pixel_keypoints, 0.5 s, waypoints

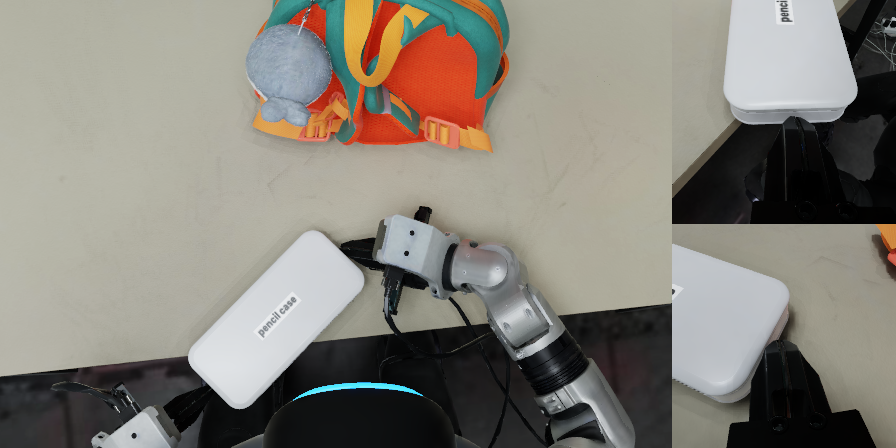R 16 28 904, -86 -13 49, 24 -96 16, 0. L -141 183 877, 68 -48 56, 64 76 -11, 0. Camera 914, 0 -17 -99

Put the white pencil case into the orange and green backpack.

R628542490523533489527507489 L266876496364788494353766493
